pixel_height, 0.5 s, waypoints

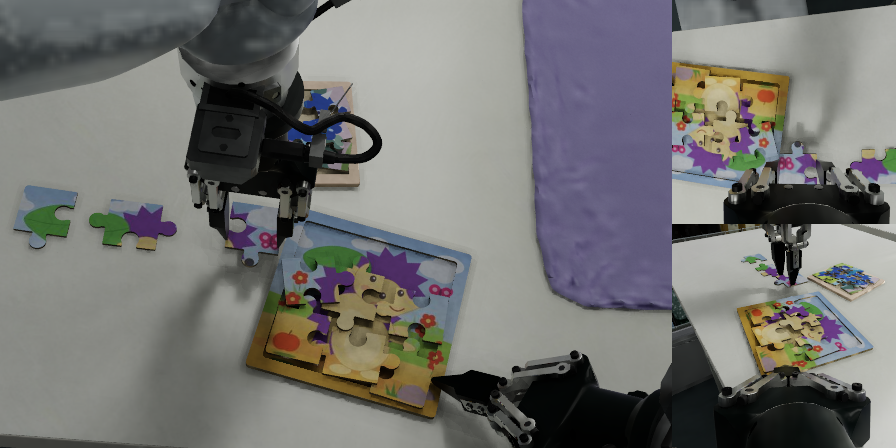R 171 838 382, -69 57 45, 55 0 84, 0. L 24 818 491, 6 100 2, -99 5 11, 39. Camera 851, 9 85 52, 99 -11 0

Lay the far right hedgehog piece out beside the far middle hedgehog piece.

R441385011499500499500 L219232026500499500493
